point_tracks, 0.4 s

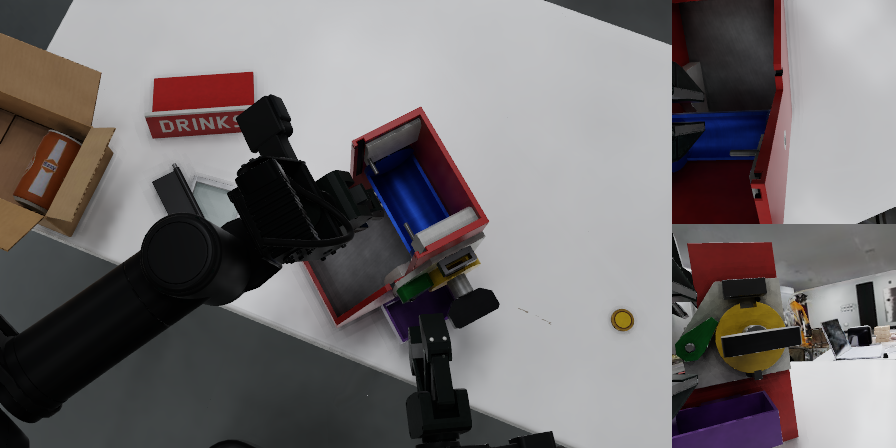R 105 122 936, -10 -94 33, -10 34 93, 58. L 32 -12 923, 44 0 90, 77 -51 -38, 18. Camera 1075, 0 -25 -97
0: (440.3, 434.3, 0.896)
1: (433.2, 321.1, 0.899)
2: (419.2, 335.6, 0.972)
10: (315.0, 212.7, 0.816)
11: (376.6, 205.2, 0.916)
12: (350.5, 222.2, 0.931)

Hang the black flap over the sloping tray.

0: (466.5, 441.3, 0.904)
1: (443.4, 331.7, 0.903)
2: (438.8, 342.7, 0.978)
10: (279.1, 215.2, 0.812)
11: (339.6, 201.4, 0.917)
12: (303.9, 222.7, 0.933)
